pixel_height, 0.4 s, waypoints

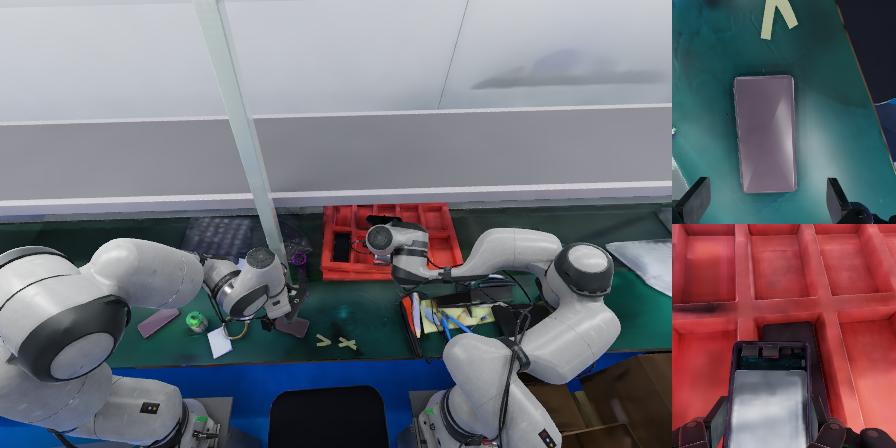R 168 1013 691, 16 85 50, 98 -8 -18, 65. L -199 1015 423, -1 100 -1, -36 -1 -93, 89. Camera 1104, -1 78 62, 100 1 0

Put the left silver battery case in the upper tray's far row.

R386221077498489508460 L280314087500495499501
